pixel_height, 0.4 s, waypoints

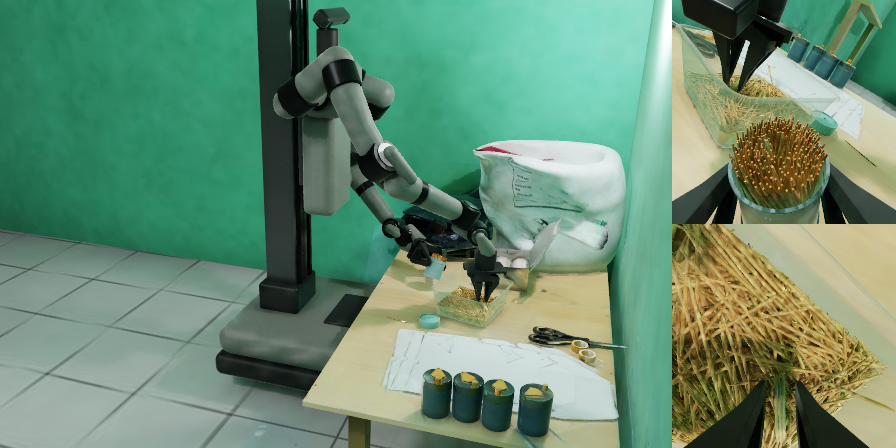R 393 808 1635, 0 100 0, 100 0 9, 19. L 289 780 1789, 25 5 -97, -88 -40 -24, 48. Base. Camera 848, 0 34 94, 100 0 0

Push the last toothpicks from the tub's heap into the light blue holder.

R482299036500500500501 L436265068500500500493 B500500500
